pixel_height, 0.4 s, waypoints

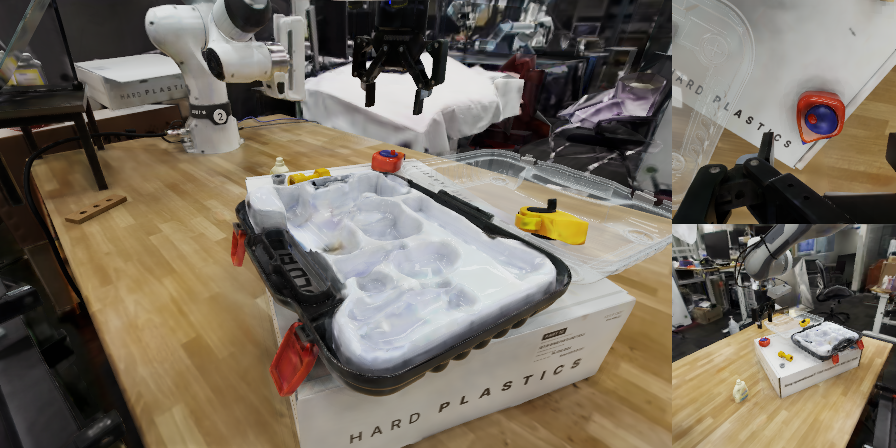R 91 112 570, -2 100 3, -82 -3 58, 78. Camera 330, 0 50 87, 100 0 0

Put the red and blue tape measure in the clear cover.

R389110216497502498495
